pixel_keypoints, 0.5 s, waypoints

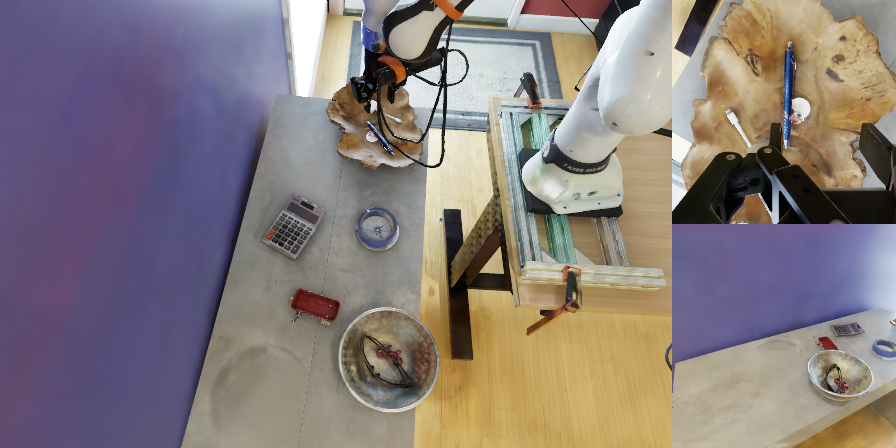R 102 -285 1019, 5 53 85, -89 41 -20, 61. Camera 937, 0 -46 -89

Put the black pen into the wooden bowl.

done
